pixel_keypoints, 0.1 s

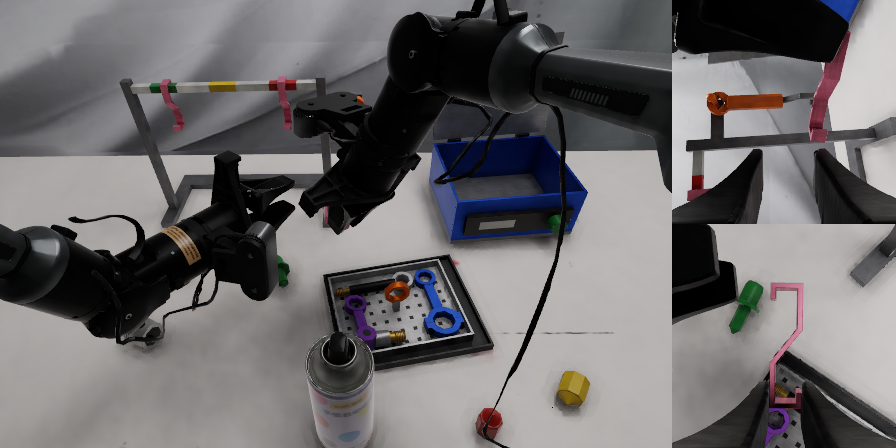R 10 -8 534, -30 59 75, 74 -36 57, 17. L -65 -33 540, 64 -45 62, -3 80 60, 29. Camera 480, -5 -73 -68

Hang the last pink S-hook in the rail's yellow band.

R544366471497482486510472470 L369538501452495502453443494
